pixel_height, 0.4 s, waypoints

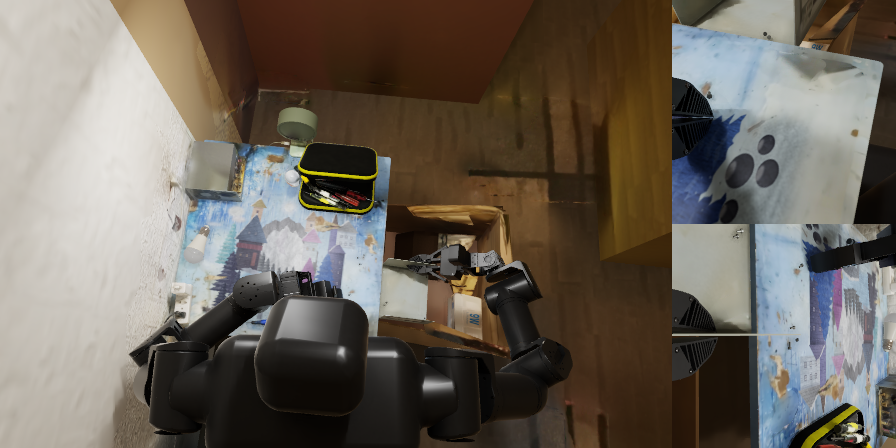R 223 1340 290, -84 54 9, 11 2 99, 3. L 7 1341 201, 49 87 9, -85 50 -15, 0. Camera 1357, 0 96 30, 100 0 0

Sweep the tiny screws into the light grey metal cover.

R412265017500500500497 L353294014500500500500
